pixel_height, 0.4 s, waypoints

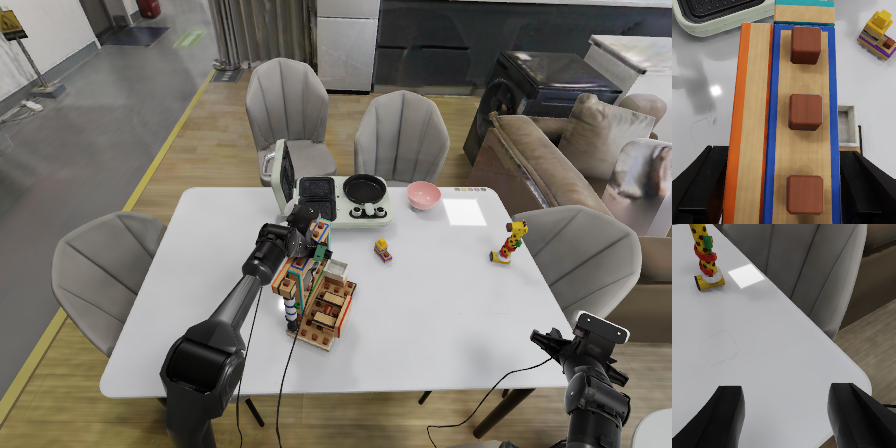R 502 648 291, 47 57 67, 83 -2 -56, 43. L -54 657 539, 22 80 57, 93 1 -37, 51. Camera 875, 2 73 69, 100 -2 0

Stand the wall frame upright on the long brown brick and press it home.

R569336226500497498509 L308247224500500500509
